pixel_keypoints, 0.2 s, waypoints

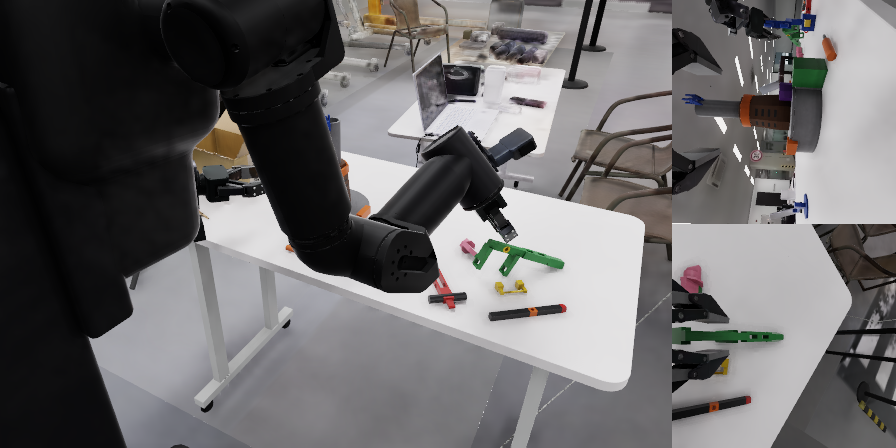R 325 10 973, 59 61 52, 20 52 -83, 31. L -162 -98 1095, 93 -12 34, -36 -45 82, 79. Camera 631, -1 -85 -52

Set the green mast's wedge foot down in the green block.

R640450501662501499673519504 L370441500421422498432445502
